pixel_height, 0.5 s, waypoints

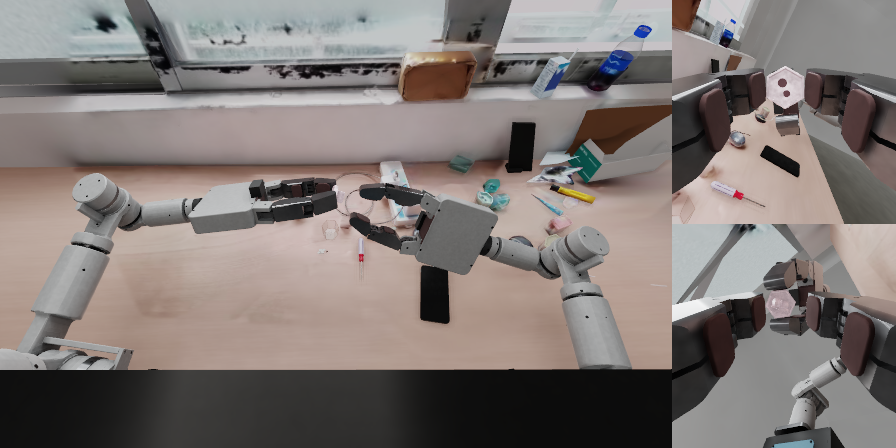R 48 561 396, -95 -21 21, -29 77 -57, 54. L -6 536 408, 99 -11 6, 1 -45 -89, 47. Base. Head 0 58. Camera 797, 0 85 53, 100 0 0

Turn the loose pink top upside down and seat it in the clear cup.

R356209214482507496510 L333196242494496524499 B500500500
